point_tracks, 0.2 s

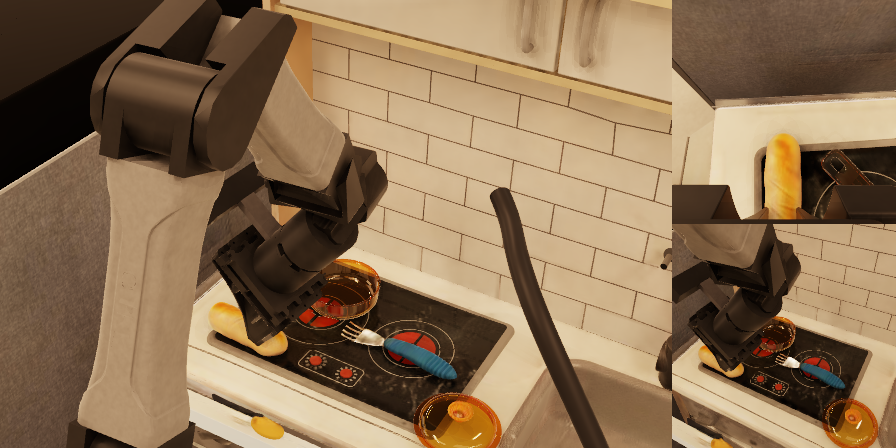R -76 116 1089, -52 43 74, 58 -46 67, 20. Camera 743, 0 -82 -57
0: (322.3, 290.3, 1.001)
1: (252.1, 343.9, 1.076)
2: (275.8, 323.8, 1.103)

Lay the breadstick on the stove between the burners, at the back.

0: (322.4, 285.0, 0.995)
1: (258.1, 333.4, 1.078)
2: (270.0, 323.2, 1.091)
